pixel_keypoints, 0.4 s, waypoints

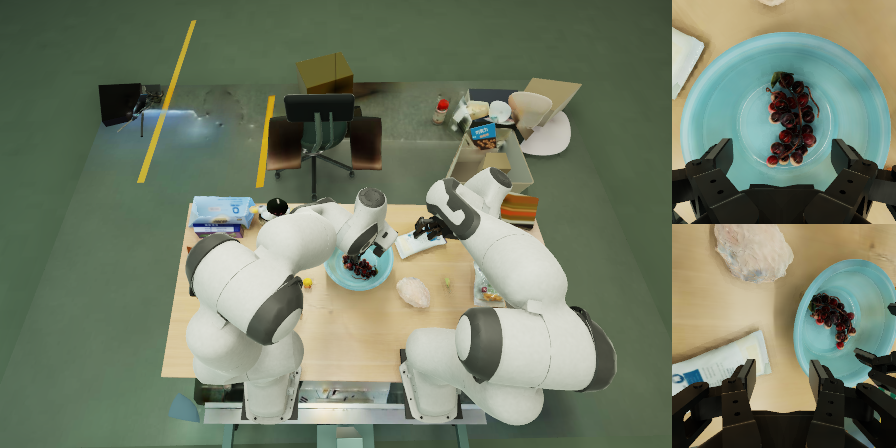R 282 35 1126, -37 46 81, -93 -12 -35, 45. L 98 88 1180, 2 47 88, -63 69 -36, 81. Camera 1237, 0 -46 -89

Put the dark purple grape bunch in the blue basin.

R611490500595518498580515501 L532497412518543417539506423
